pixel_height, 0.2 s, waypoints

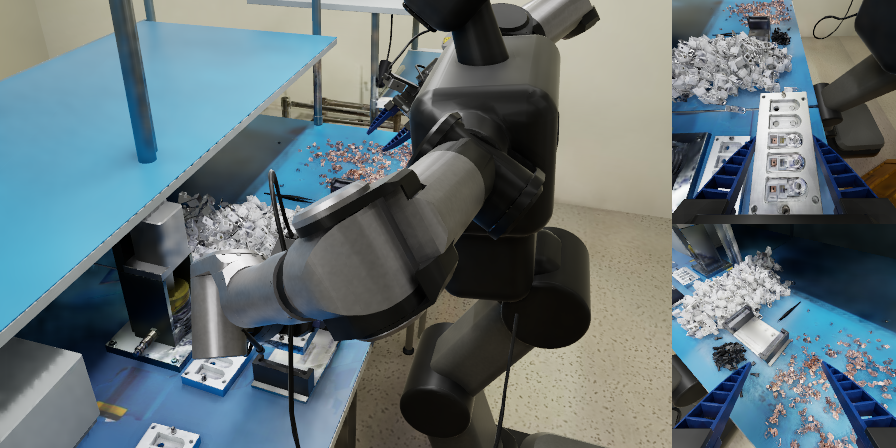R 107 616 1362, -72 65 -24, -30 1 95, 101. L -63 655 757, 30 64 70, 93 -4 -36, 79. Camera 755, 0 54 84, 100 0 0

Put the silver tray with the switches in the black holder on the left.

R380139139500500500501 L300321083500500499459
